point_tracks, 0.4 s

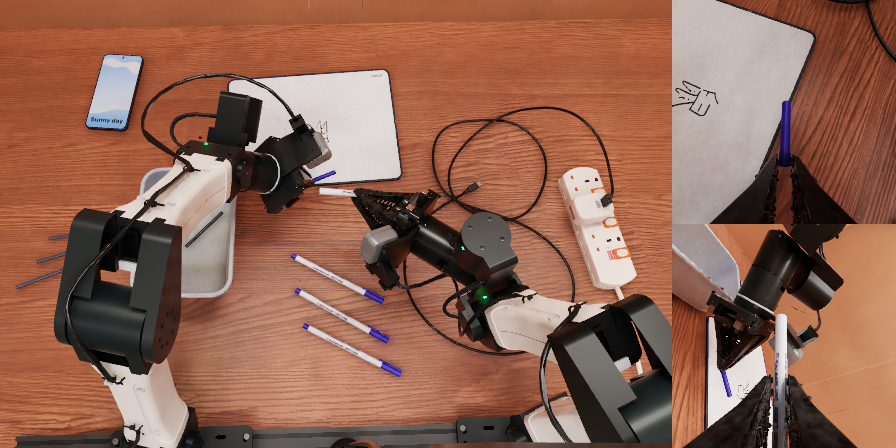R 38 -34 795, -82 -51 26, 20 -68 -71, 8. L -46 -70 930, 58 4 81, 42 84 -34, 7. Camera 905, 0 -35 -93
0: (438.9, 244.8, 0.764)
1: (361.1, 206.3, 0.805)
2: (365.9, 191.8, 0.785)
10: (255.1, 172.4, 0.832)
11: (310.5, 187.4, 0.925)
12: (303.9, 173.8, 0.934)

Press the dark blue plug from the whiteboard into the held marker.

0: (439.3, 245.5, 0.763)
1: (362.9, 204.1, 0.804)
2: (364.8, 195.0, 0.785)
10: (231.0, 179.1, 0.757)
11: (295.8, 189.7, 0.848)
12: (290.7, 177.9, 0.854)
